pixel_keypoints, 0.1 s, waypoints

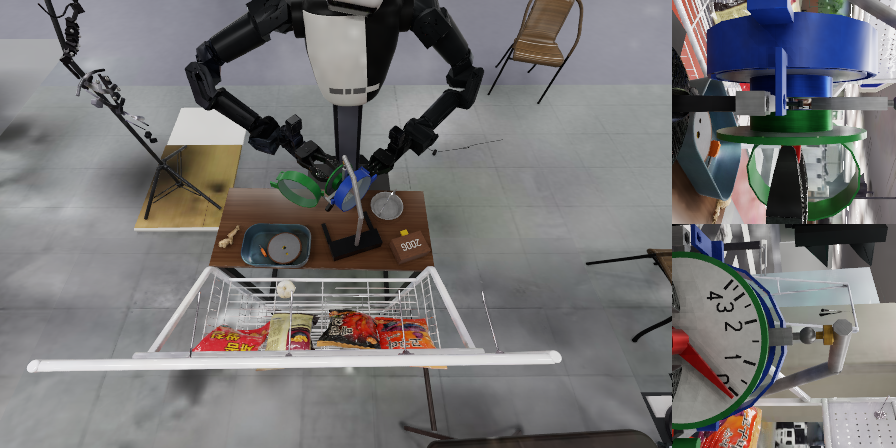R -3 -161 886, 70 63 -33, -71 64 -30, 36. L 80 -147 956, -71 65 -27, -70 -63 33, 11. Camera 953, 0 -46 -89

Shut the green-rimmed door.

R475400501506421503492437500 L544411500520437498524443502
